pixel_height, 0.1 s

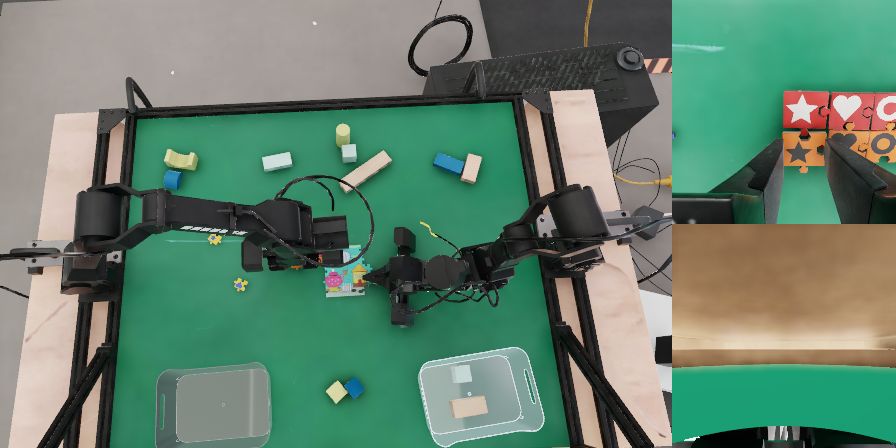R 52 961 182, -90 43 6, -7 0 -100, 0. L -92 954 214, 0 100 -1, 100 0 6, 21. Camera 971, -1 96 29, 100 1 0

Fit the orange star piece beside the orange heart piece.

R370278004501500497500 L296263015500499501495
